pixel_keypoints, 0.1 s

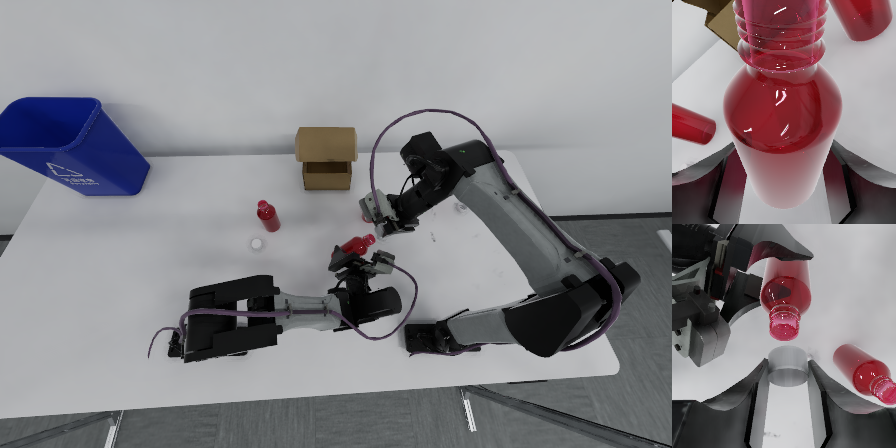R 115 12 579, -61 49 62, -36 -87 34, 30. L 29 80 678, -2 -82 58, 79 34 51, 56. Camera 728, 3 -44 -90

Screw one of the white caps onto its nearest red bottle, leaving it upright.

R587467502550519504542496500 L511602500518547497500537503
